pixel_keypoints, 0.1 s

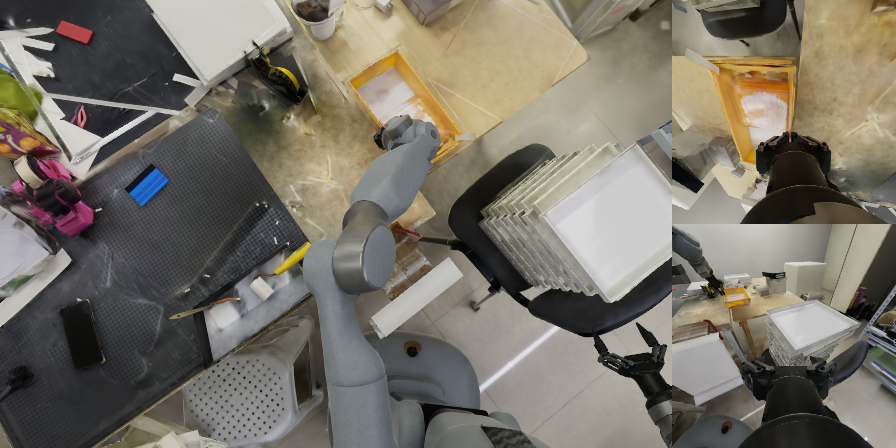R 645 236 1048, -13 -70 70, 99 -15 3, 102. L 127 -252 1185, -9 -32 94, -79 60 13, 5. Camera 1200, 0 -15 -99

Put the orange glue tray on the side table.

L566361509554356508559349509
